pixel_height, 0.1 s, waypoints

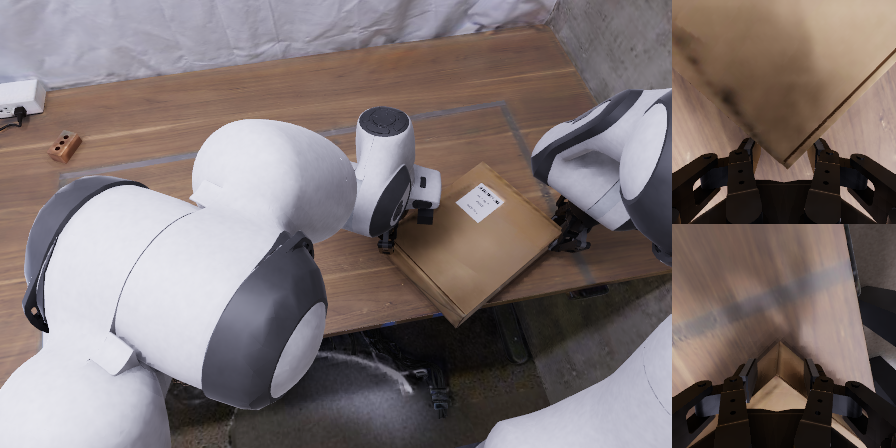R 429 840 453, -12 99 3, -15 1 -99, 42. L 103 842 449, 11 99 -3, -14 -1 -99, 42. Camera 897, 0 87 49, 100 0 0

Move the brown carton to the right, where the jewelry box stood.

R547236051498500503501 L398237054500501497499
